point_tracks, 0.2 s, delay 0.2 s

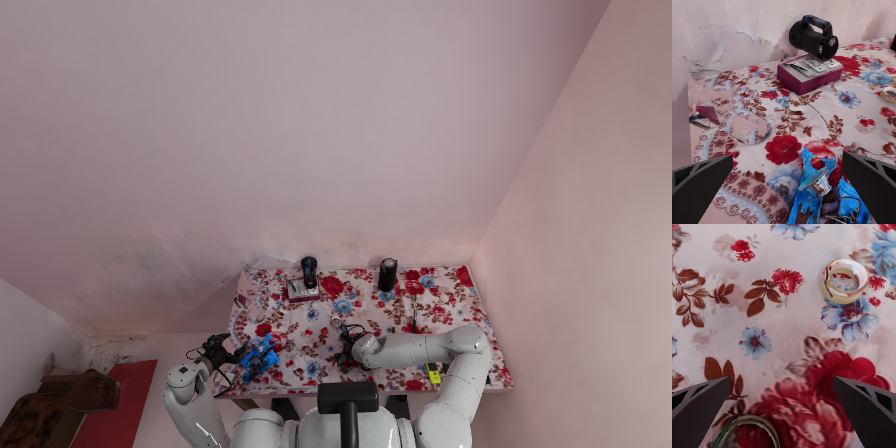R 34 518 1226, -36 31 88, 71 -51 48, 74. L -376 440 1123, 34 -17 92, 92 27 -29, 90. Camera 1300, -1 -68 -73
0: (356.5, 351.0, 1.121)
1: (336.1, 357.2, 1.204)
2: (352.0, 340.9, 1.249)
10: (214.2, 358.6, 1.012)
11: (249.1, 345.5, 1.107)
12: (225.3, 334.4, 1.139)

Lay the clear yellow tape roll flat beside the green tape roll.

0: (350.6, 334.8, 1.155)
1: (332.7, 343.2, 1.240)
2: (348.6, 328.3, 1.283)
